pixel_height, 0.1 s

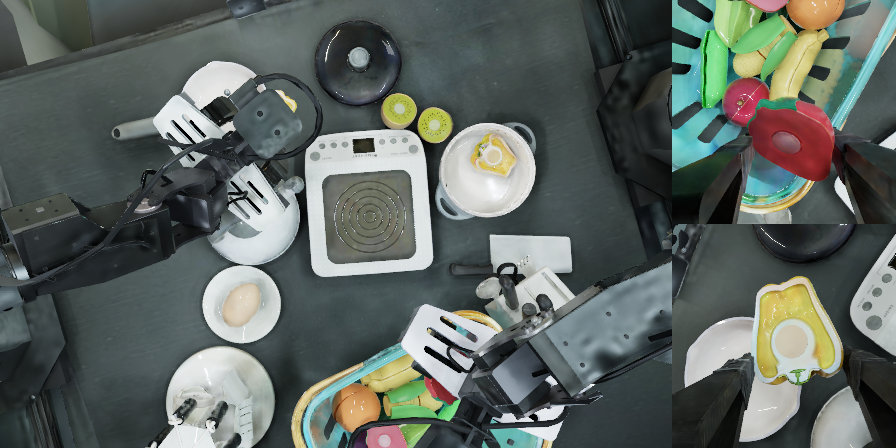R -85 662 122, 33 78 53, 65 22 -73, 47. L 114 611 -135, -19 94 -29, -84 0 54, 40. Camera 788, 0 100 3, 100 0 0

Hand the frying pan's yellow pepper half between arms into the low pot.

R273133130505505500486 L449406185500501500472
